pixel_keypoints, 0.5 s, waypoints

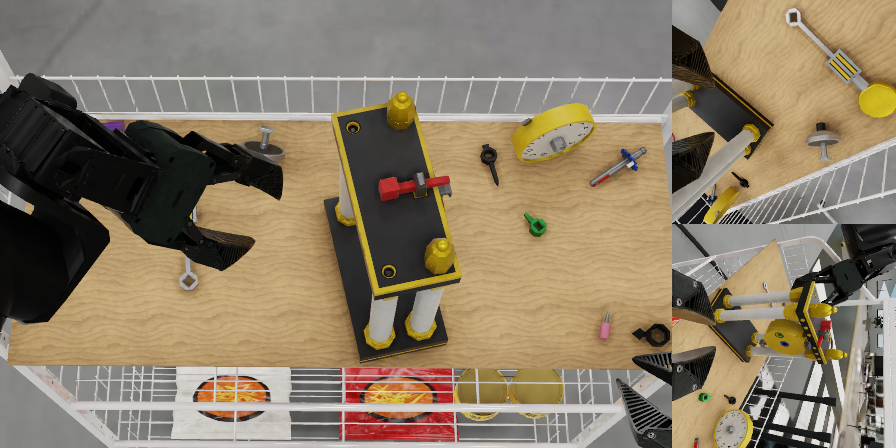R 242 124 850, -71 -45 54, 65 -71 26, 20. L -67 -5 953, 56 21 80, 50 -86 -12, 42. Camera 1025, 0 -35 -94

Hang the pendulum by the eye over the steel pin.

R899856500788757501813706500 L334456511413456529355512531
